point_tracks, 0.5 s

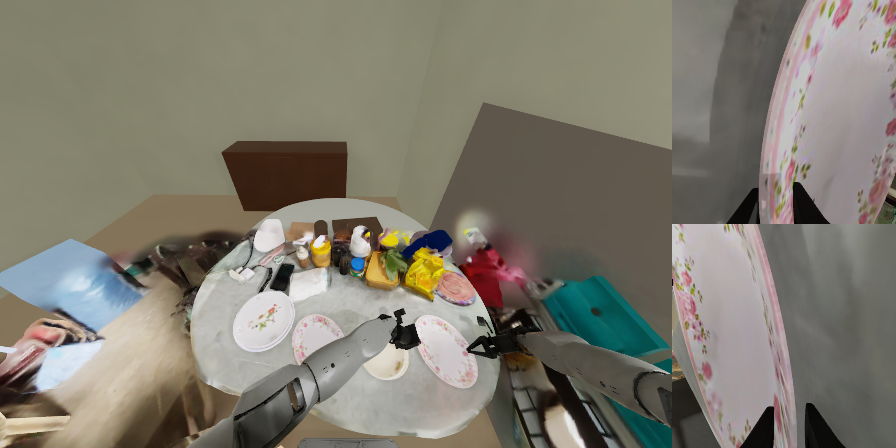R 533 500 744, -81 45 37, 58 62 52, 15. L 330 479 763, 73 53 44, 69 -55 -47, 15. Base. Camera 880, 0 -77 -64
0: (505.3, 343.9, 0.700)
1: (469.6, 349.1, 0.735)
2: (471.4, 351.5, 0.753)
10: (400.2, 333.8, 0.711)
11: (421.3, 340.8, 0.755)
12: (413.5, 343.0, 0.772)
base: (0.000, 0.000, 0.000)

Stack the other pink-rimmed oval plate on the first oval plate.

0: (519.8, 341.2, 0.672)
1: (482.1, 347.0, 0.708)
2: (483.8, 349.6, 0.725)
10: (394.3, 329.1, 0.685)
11: (416.0, 336.6, 0.730)
12: (408.1, 338.9, 0.747)
